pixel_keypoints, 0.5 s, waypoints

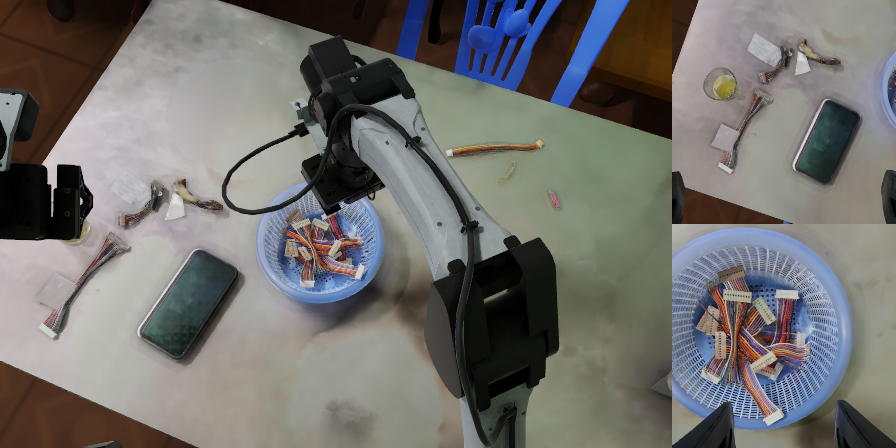R 10 -38 817, -9 35 93, 87 -43 25, 51. L -303 -25 621, 4 -5 100, 100 3 -3, 98. Camera 872, 0 -42 -91

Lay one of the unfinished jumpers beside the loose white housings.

R464394591448483572482447574
